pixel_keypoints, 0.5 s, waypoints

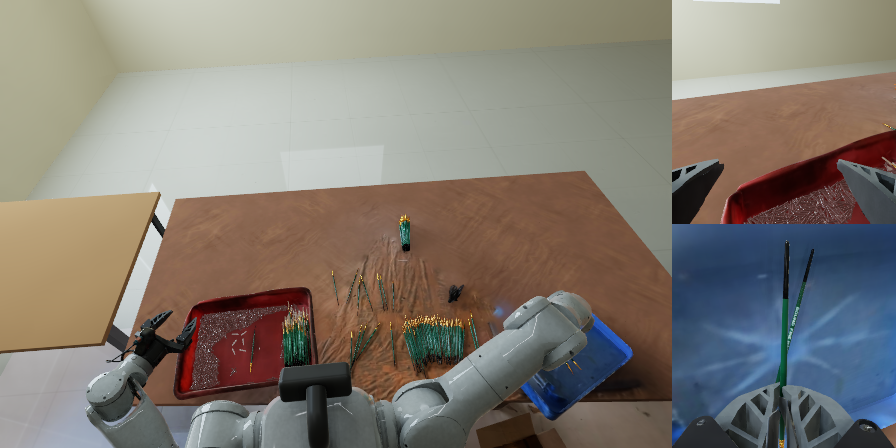R 708 388 1059, 41 60 69, 84 -54 -3, 4. L -458 277 1009, 29 -52 80, 96 21 -21, 79. Camera 1152, -3 -65 -76

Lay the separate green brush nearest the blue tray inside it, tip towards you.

R722665533719692525723690523
